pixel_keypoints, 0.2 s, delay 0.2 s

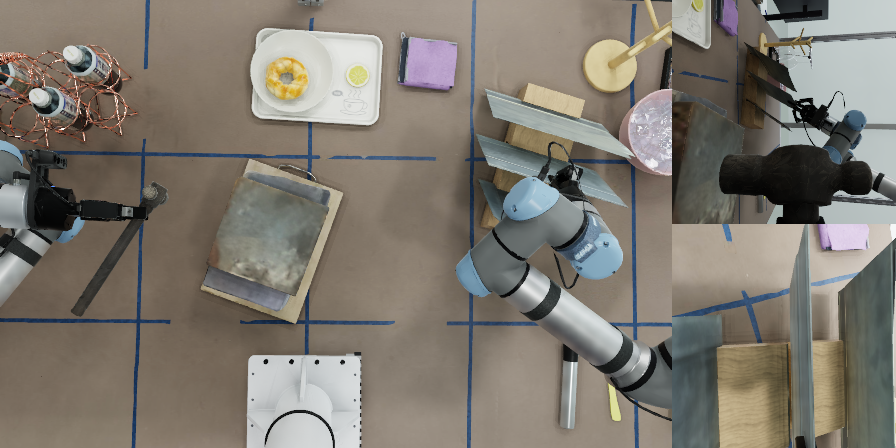R 452 -90 1122, 13 -46 88, 26 -84 -48, 4. L -348 -19 957, 98 5 20, 20 -3 -98, 22. Camera 1300, 2 -4 -100

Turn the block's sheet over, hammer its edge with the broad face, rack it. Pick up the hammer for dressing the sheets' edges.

R724472521711439516714428519 L233478500305483511306484489
